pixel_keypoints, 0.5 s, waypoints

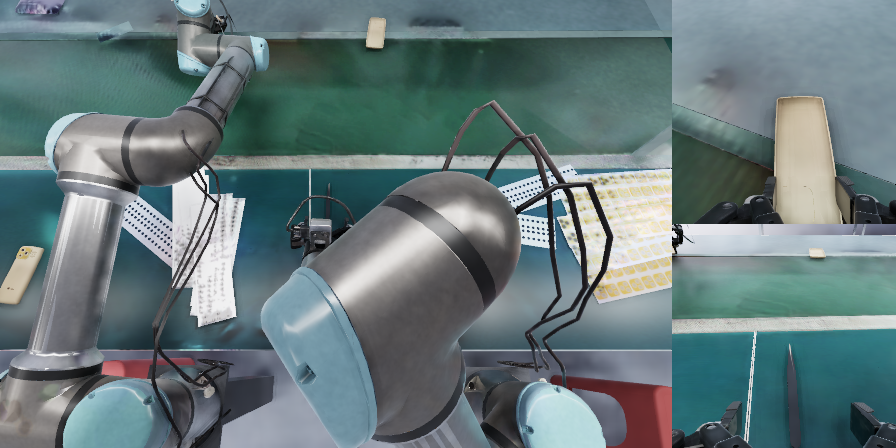R -22 -9 806, 5 -53 85, 100 5 -2, 87. L -409 -592 1066, -25 -24 94, 92 -36 15, 52. Camera 769, -1 -39 -92

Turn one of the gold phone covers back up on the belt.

R486532458468485464512488464 L363192480374208479364213485
